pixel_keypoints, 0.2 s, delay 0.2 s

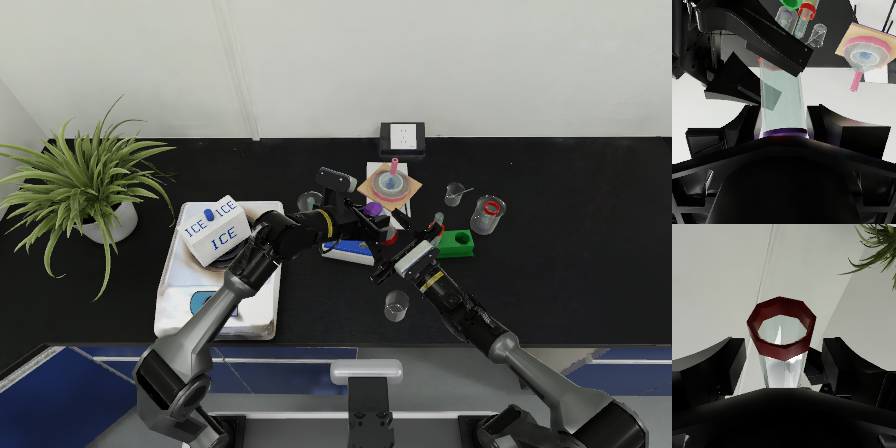R 91 7 785, -62 -71 34, -77 63 -8, 62. L 68 -14 758, 70 -14 70, -71 -31 64, 39. Camera 998, -2 -57 -82

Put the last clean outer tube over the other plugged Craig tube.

R587575506562487508528528507 L491503500531486484540491517
